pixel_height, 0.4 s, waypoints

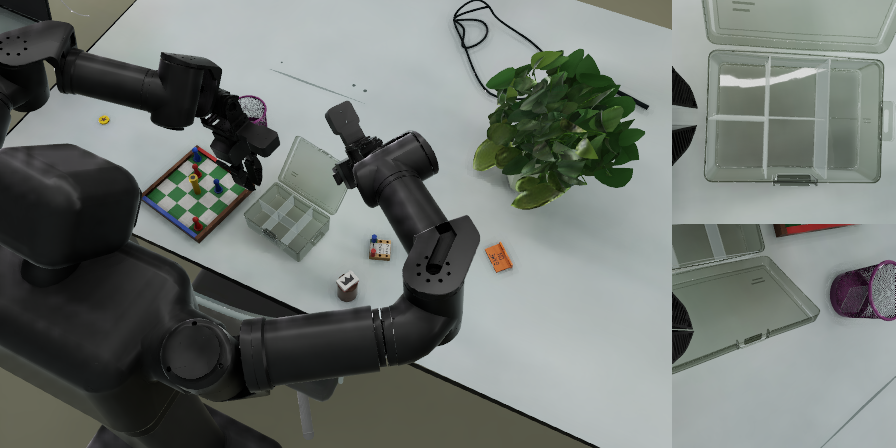R 16 1070 769, -28 80 52, 84 -6 55, 0. L -180 1137 784, 19 97 -13, -60 1 -80, 11. Camera 1236, 0 86 51, 100 0 0

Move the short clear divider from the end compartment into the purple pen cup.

R360178162500501500500 L266197078504501506501
